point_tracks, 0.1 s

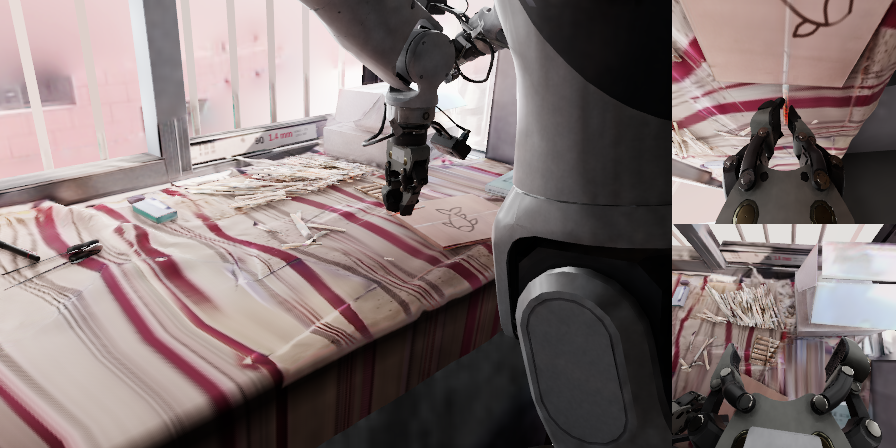R 166 -293 1103, -64 29 71, 66 -27 70, 121. L 114 -26 924, -2 91 41, 49 36 -79, 4. Camera 397, 1 -92 -40
0: (468.1, 45.6, 1.018)
1: (398.8, 79.7, 1.054)
2: (438.1, 73.9, 1.153)
10: (409.3, 138.0, 0.875)
11: (408.7, 210.8, 0.914)
12: (400.2, 205.9, 0.933)

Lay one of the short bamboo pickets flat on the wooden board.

10: (428.5, 138.5, 0.873)
11: (427.1, 211.1, 0.913)
12: (419.9, 207.1, 0.929)
